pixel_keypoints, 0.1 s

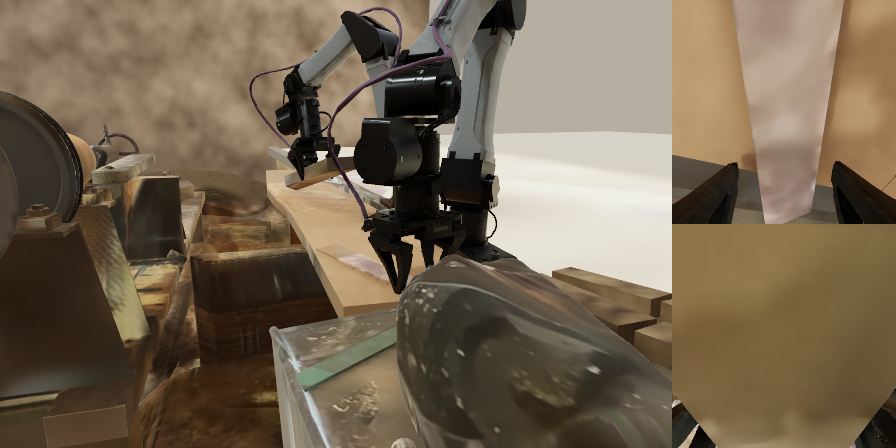R -49 -128 1097, 14 98 -15, 93 -8 35, 74. L 109 74 576, 4 98 21, 87 -14 48, 57. Camera 263, -1 -97 -25

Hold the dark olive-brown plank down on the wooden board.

R475360500472427507491425494 L580463500601587496558602500
